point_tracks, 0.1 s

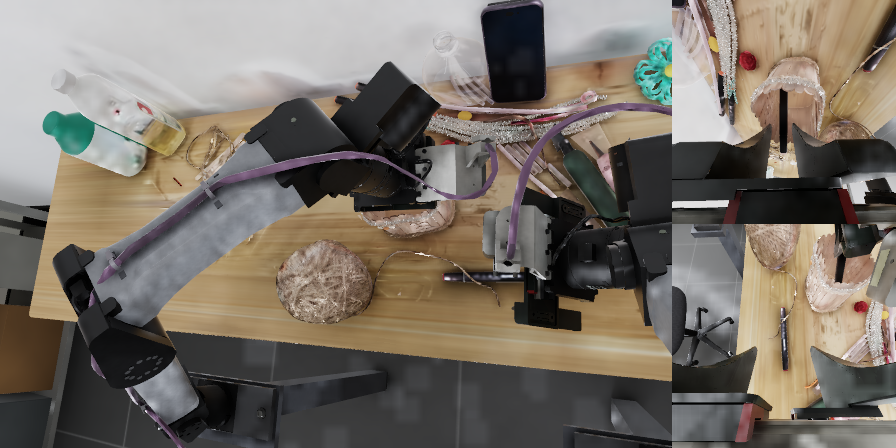R 216 54 589, -56 13 82, 9 -97 21, 86. L 70 -55 673, 49 4 87, 1 100 -5, 32. Camera 703, -42 -21 -88
0: (625.2, 263.8, 0.491)
1: (518.9, 315.6, 0.577)
2: (520.1, 226.1, 0.600)
10: (346.0, 172.0, 0.568)
11: (388.3, 202.6, 0.672)
12: (387.7, 164.2, 0.674)

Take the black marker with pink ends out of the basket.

0: (625.0, 263.9, 0.490)
1: (518.9, 316.1, 0.577)
2: (520.1, 225.7, 0.600)
10: (345.6, 175.9, 0.583)
11: (384.5, 207.4, 0.688)
12: (384.1, 170.2, 0.691)
